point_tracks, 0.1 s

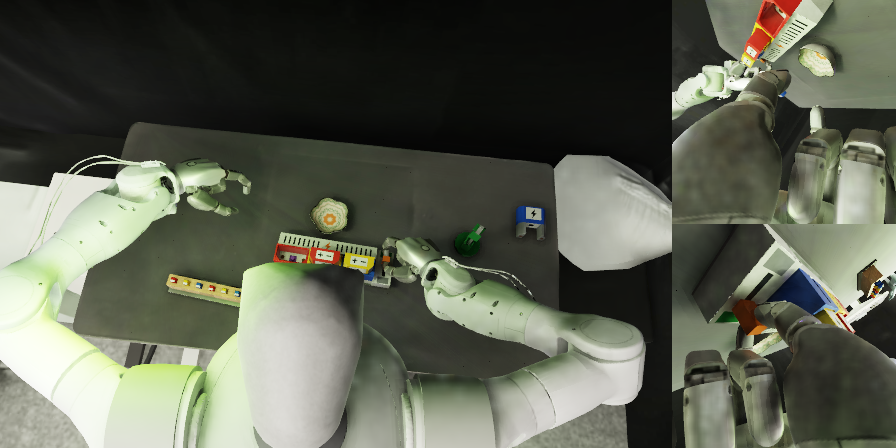R 122 89 1192, -51 23 83, -17 92 -36, 12, tips -46 -81 195, -45 -100 194, -29 -73 101, -9 -77 96, 10 -85 87. L -223 -52 1101, 52 48 70, 36 -87 33, 39, tips -47 73 197, -47 122 197, -23 80 98, -2 81 92, 15 86 84. Camera 1199, 1 -35 -94
0: (416.4, 250.9, 1.092)
1: (386.0, 253.7, 1.197)
2: (384.3, 265.9, 1.186)
3: (-0.046, -0.081, 0.195)
4: (-0.045, -0.100, 0.194)
5: (-0.029, -0.073, 0.101)
6: (-0.009, -0.077, 0.096)
7: (0.010, -0.085, 0.087)
10: (200.9, 171.7, 1.017)
11: (244.2, 190.1, 1.111)
12: (233.1, 212.3, 1.091)
13: (-0.047, 0.073, 0.197)
14: (-0.047, 0.122, 0.197)
15: (-0.023, 0.080, 0.098)
16: (-0.002, 0.081, 0.092)
17: (0.015, 0.086, 0.084)

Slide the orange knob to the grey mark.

0: (416.4, 252.9, 1.090)
1: (385.9, 256.4, 1.195)
2: (384.4, 266.8, 1.185)
10: (200.9, 171.7, 1.017)
11: (244.1, 190.0, 1.111)
12: (233.1, 212.3, 1.091)
